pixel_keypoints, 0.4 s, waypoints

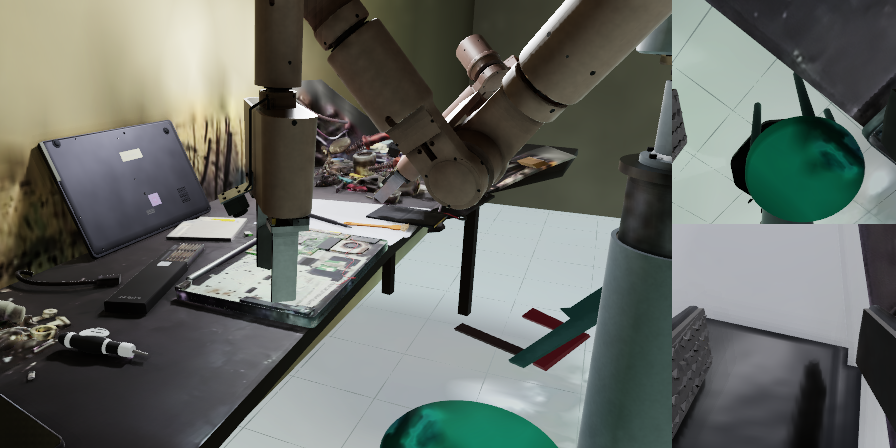R 108 -77 1228, -57 60 56, 31 -47 82, 59. L -68 53 626, -5 94 33, -29 -33 90, 82. Camera 364, 0 -95 -31

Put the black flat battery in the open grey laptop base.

R611390473565448481566416470 L441415500431547497448600504
